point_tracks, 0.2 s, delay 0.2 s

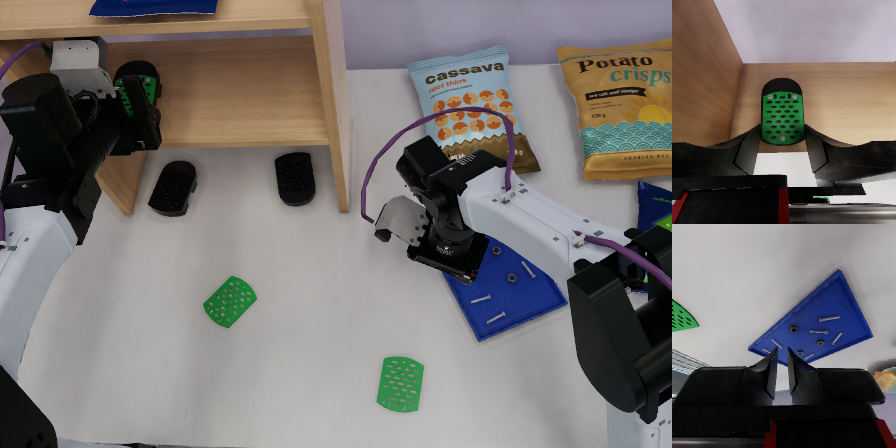R 194 74 850, 6 44 90, 41 -83 38, 14. L -288 -157 792, 7 -68 73, 100 0 -10, 65. Camera 852, -8 -46 -88
0: (478.1, 240.4, 0.742)
1: (461.2, 283.0, 0.844)
2: (468.6, 263.2, 0.857)
10: (98.5, 163.0, 0.704)
11: (160.2, 111.2, 0.788)
12: (101.8, 112.6, 0.796)

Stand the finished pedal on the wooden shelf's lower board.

0: (477.6, 228.7, 0.754)
1: (460.3, 271.0, 0.856)
2: (475.7, 256.7, 0.864)
10: (101.0, 159.1, 0.704)
11: (151.1, 119.6, 0.801)
12: (121.1, 120.3, 0.805)
